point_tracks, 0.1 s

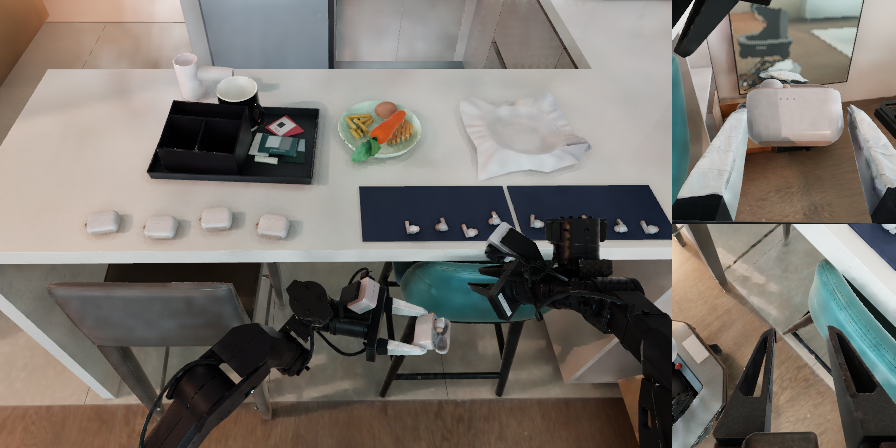R 240 93 788, -54 1 84, 66 -62 43, 33. L 136 170 756, 98 11 -18, -20 76 -62, 59. Camera 749, 1 -62 -79
0: (545.2, 286.9, 0.687)
1: (471.1, 290.3, 0.777)
2: (487.9, 269.0, 0.800)
10: (347.3, 319.0, 0.778)
11: (418.5, 352.9, 0.732)
12: (422.9, 308.4, 0.781)

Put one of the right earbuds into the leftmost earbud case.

0: (542.3, 285.9, 0.705)
1: (471.9, 279.0, 0.801)
2: (492.8, 261.0, 0.819)
10: (347.3, 319.0, 0.778)
11: (419.7, 341.0, 0.744)
12: (421.9, 319.2, 0.769)
